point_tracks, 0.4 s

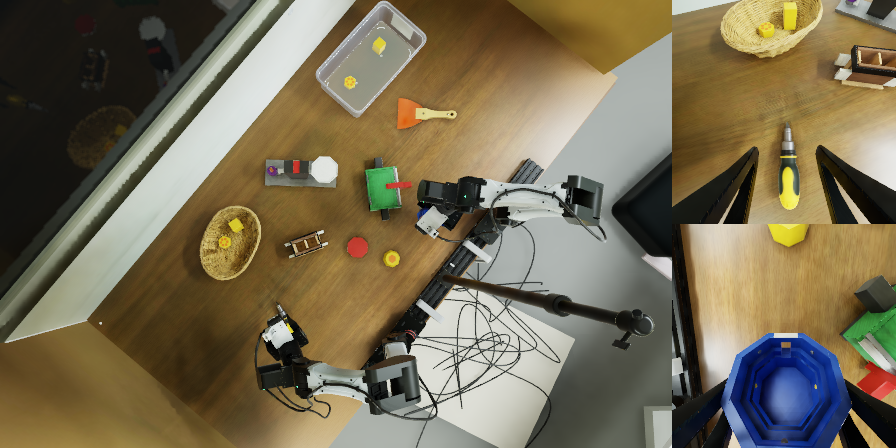R 283 -28 1349, -17 26 95, -78 -63 3, 74. L -158 281 1305, -35 -56 76, 86 -50 3, 54. Camera 1424, 0 -6 -100
0: (449.1, 202.2, 1.235)
1: (445.1, 224.7, 1.348)
2: (419.8, 204.4, 1.350)
10: (291.7, 355.8, 1.215)
11: (291.5, 316.5, 1.306)
12: (268.8, 329.8, 1.304)

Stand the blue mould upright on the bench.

0: (456.0, 194.3, 1.262)
1: (440.4, 223.5, 1.353)
2: (425.3, 212.9, 1.354)
10: (291.7, 355.8, 1.215)
11: (291.6, 316.4, 1.306)
12: (268.7, 329.8, 1.304)
